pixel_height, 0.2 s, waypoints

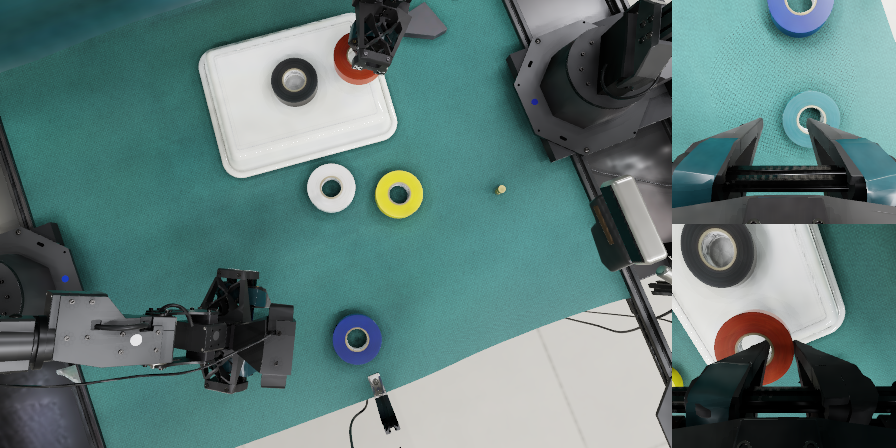R 35 625 328, -26 96 4, 15 0 99, 22. L -104 653 -83, 39 92 -3, -9 0 -100, 44. Camera 719, 0 100 9, 100 0 0

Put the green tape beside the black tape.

R358036098500500501478 L262325060500501502501
